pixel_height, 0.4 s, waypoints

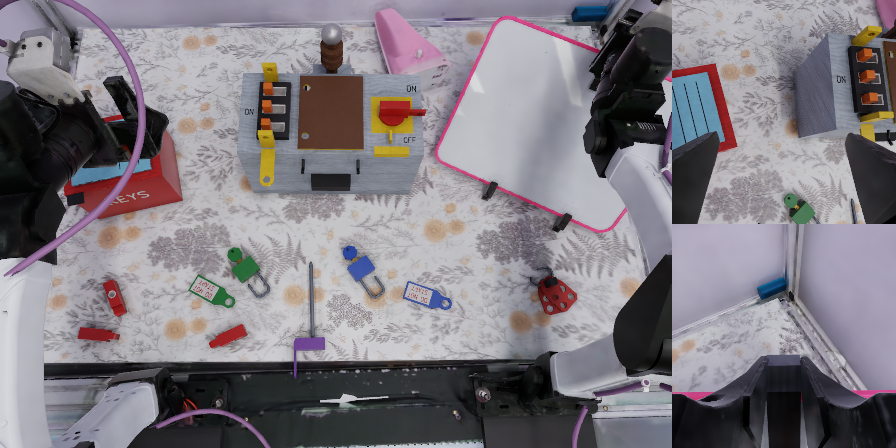R 447 634 501, 45 17 88, 89 -1 -45, 24. L -273 575 330, 18 47 86, 96 -26 -6, 88. Camera 893, 0 95 31, 100 0 0

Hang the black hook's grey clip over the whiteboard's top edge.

R628043261499501500489 L126120318
